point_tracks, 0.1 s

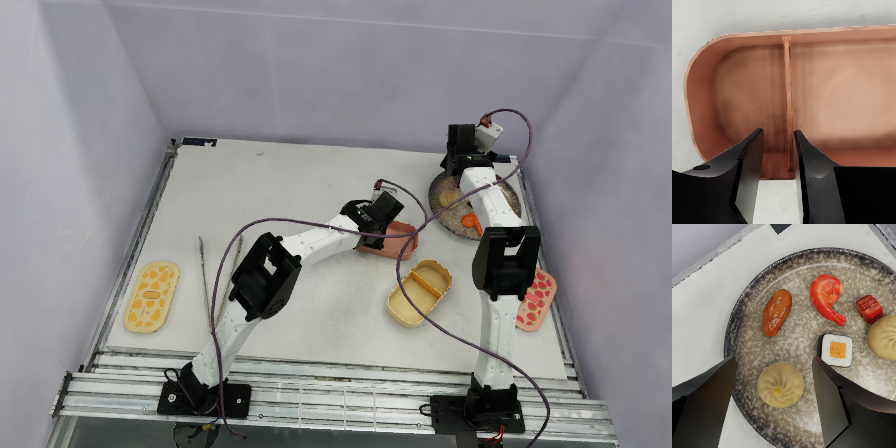R 364 -154 1083, 49 -23 84, 77 56 -30, 61. L 92 38 1061, 15 -5 99, 95 28 -13, 25. Camera 950, 3 -54 -84
0: (455.5, 174.4, 0.982)
1: (453.0, 161.9, 1.095)
2: (478.1, 176.7, 1.071)
10: (366.3, 242.2, 0.943)
11: (377.4, 240.2, 1.058)
12: (361.6, 235.6, 1.064)

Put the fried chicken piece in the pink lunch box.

0: (457.3, 171.7, 1.013)
1: (455.4, 160.6, 1.126)
2: (479.8, 175.0, 1.100)
10: (357.4, 233.5, 0.891)
11: (372.6, 229.6, 1.004)
12: (355.8, 225.1, 1.011)
